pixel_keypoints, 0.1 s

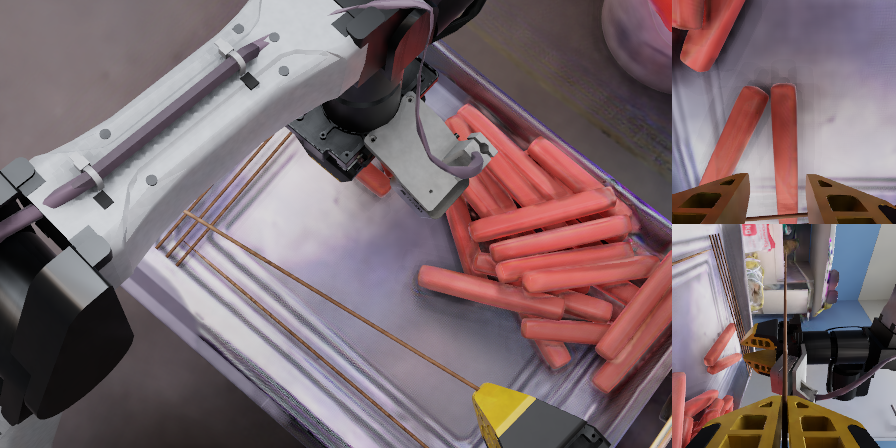R 105 122 610, -69 -70 19, 0 -27 -96, 1. L 19 -69 727, 2 27 96, -67 72 -19, 27. Camera 1001, 0 -26 -97

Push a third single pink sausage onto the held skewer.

R786908500652768496656765503 L523282515500413510540347513
